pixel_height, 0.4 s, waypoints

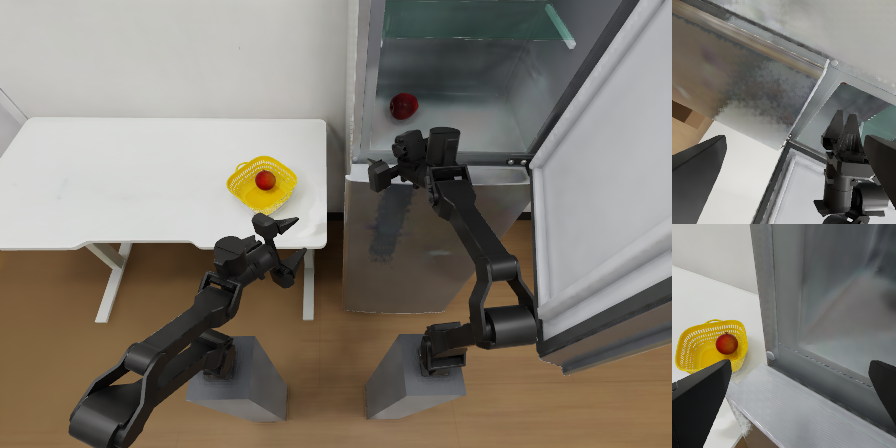R 136 601 589, -50 38 78, 84 0 55, 86. L -70 699 415, 70 16 69, -19 -90 40, 85. Camera 964, 2 84 54, 100 -3 0

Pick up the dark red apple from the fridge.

R418109391495519497501 L299236265500500500501
